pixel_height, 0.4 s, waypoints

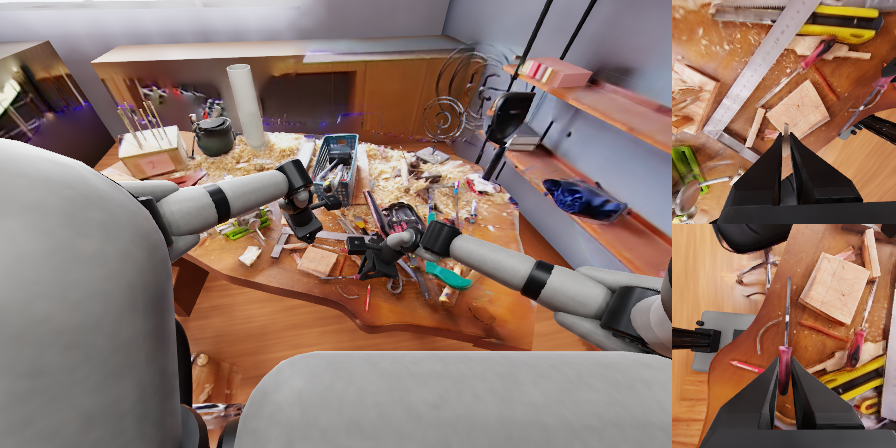R 73 586 376, -54 84 -6, -9 2 100, 15. L -71 546 465, 14 99 7, 52 -2 -85, 9. Base. Camera 626, 0 72 69, 100 0 0

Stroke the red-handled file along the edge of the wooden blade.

R362279023500500500485 L311244060492478513491 B500500500
